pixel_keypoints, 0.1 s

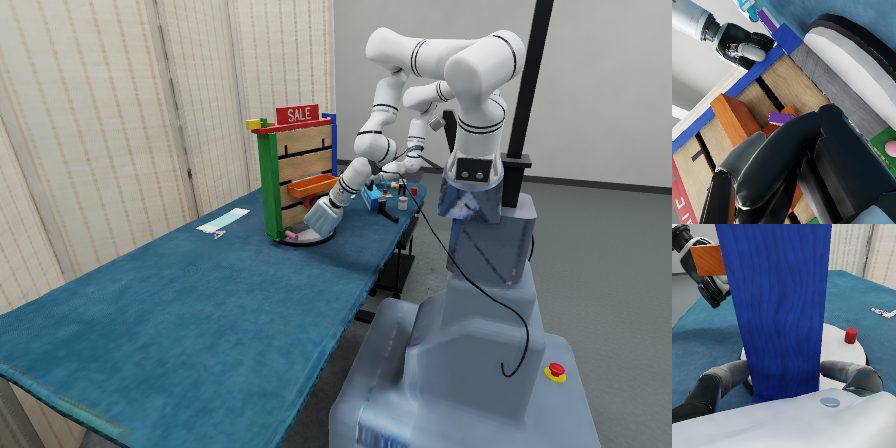R -21 -88 1197, -50 56 -65, -84 -16 51, 61, tips -4 85 134, -14 136 153, -15 87 76, -34 79 72, -51 80 66. L -45 -44 1020, -16 -31 94, -63 77 14, 35, tips 2 91 126, 21 124 150, 21 87 84, 37 78 73, 54 80 67. Camera 486, -1 -92 -40

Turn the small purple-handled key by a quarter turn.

R511437500503464502485460498t500499501i500500500 L489494508478489508491464507t500500499i500499500r500500500
